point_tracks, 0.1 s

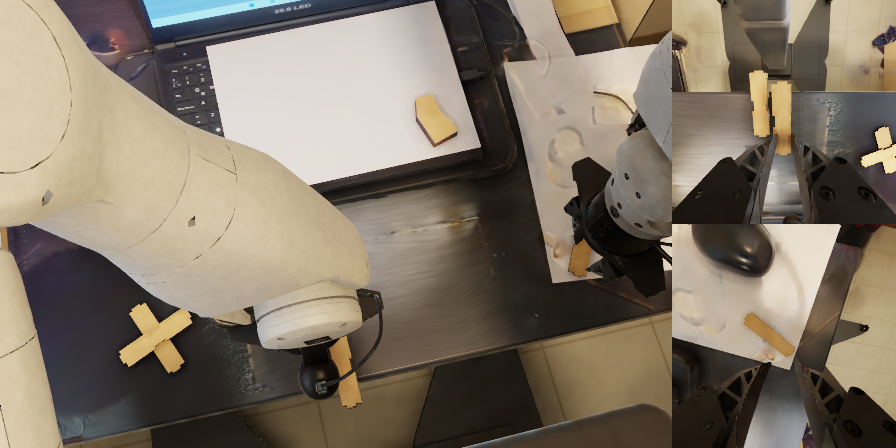R 279 31 798, 0 32 95, 38 88 -29, 35. L -28 121 777, -1 32 95, -98 20 -7, 20. Camera 817, 0 -32 -95
0: (628.7, 216.7, 0.684)
1: (574.5, 230.1, 0.806)
2: (598.5, 274.0, 0.790)
10: (306.2, 313.4, 0.663)
11: (291.6, 339.5, 0.776)
12: (328.0, 331.5, 0.779)

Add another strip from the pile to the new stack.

0: (632.4, 214.8, 0.686)
1: (577.1, 228.4, 0.808)
2: (604.3, 271.7, 0.792)
10: (306.0, 313.6, 0.663)
11: (294.6, 338.9, 0.776)
12: (324.8, 332.3, 0.778)
